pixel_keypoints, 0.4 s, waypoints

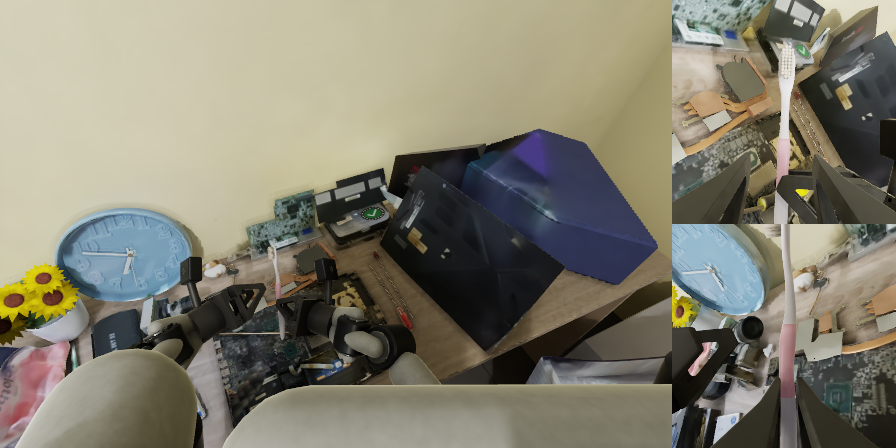R -107 161 667, -80 -12 58, 56 17 81, 9. L -158 130 640, 56 -32 76, 69 -33 -64, 40. Base. Camera 703, 0 -70 -72

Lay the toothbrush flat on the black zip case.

R493646498442620503449620492 L366652501428596503413605498
